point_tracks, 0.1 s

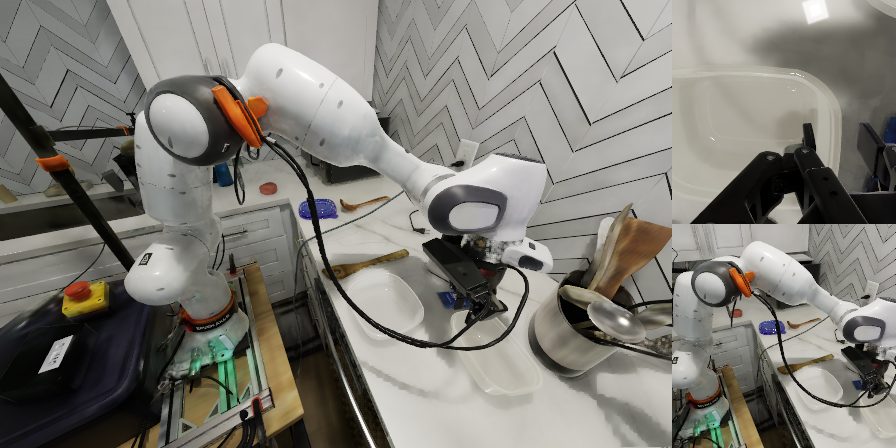R 292 202 482, 1 90 45, -15 -44 89, 36. Camera 508, -2 -82 -58
0: (479.8, 270.7, 0.429)
1: (473.3, 323.4, 0.457)
2: (456.3, 303.3, 0.507)

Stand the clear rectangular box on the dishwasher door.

0: (479.3, 272.1, 0.431)
1: (468.4, 317.5, 0.475)
2: (462.4, 310.2, 0.493)
